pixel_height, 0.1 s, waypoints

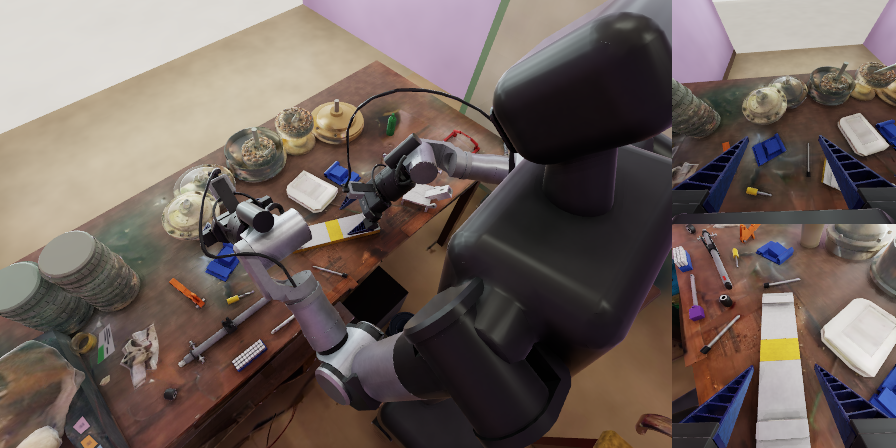R 34 859 555, -69 70 -17, -25 0 97, 90. L -247 677 455, -52 56 65, 79 2 62, 103. Camera 910, 0 85 53, 100 0 0

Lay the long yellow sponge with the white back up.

R344222045500497500499
